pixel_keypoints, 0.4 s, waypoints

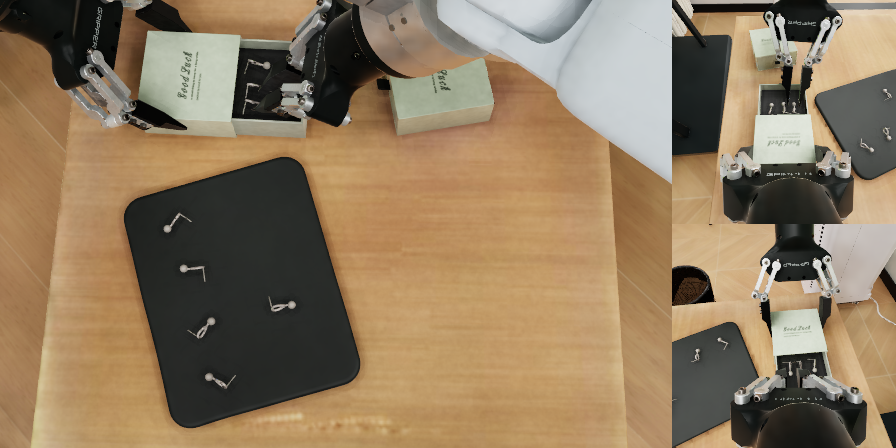R -56 -101 715, -53 14 83, 16 -95 26, 14. L -125 -118 737, 61 26 75, -7 96 -27, 78. Camera 1160, -4 -28 -96

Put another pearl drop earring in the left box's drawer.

R508227466422338469429270471 L230195500343366501356216499
